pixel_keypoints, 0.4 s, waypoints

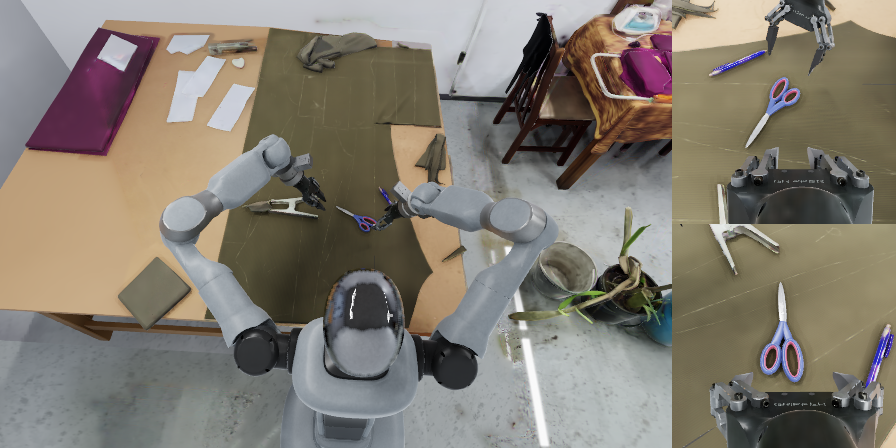R 157 -19 1408, -41 19 89, 58 -70 42, 94. L -42 -69 1334, 50 46 73, -5 86 -51, 36. Camera 1267, 1 -51 -86

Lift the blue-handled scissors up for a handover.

R557484498532511498547481496 L470444500488483498489459502
